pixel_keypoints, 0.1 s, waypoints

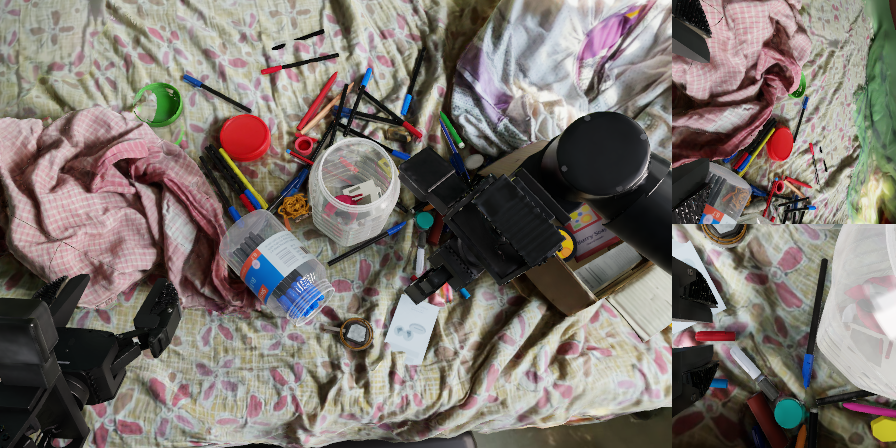R 132 85 721, -20 36 91, 75 -54 38, 21. L -252 59 594, 3 -59 80, 100 5 0, 82. Camera 753, 0 -32 -95

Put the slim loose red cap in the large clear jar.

R623552511580598511597577508
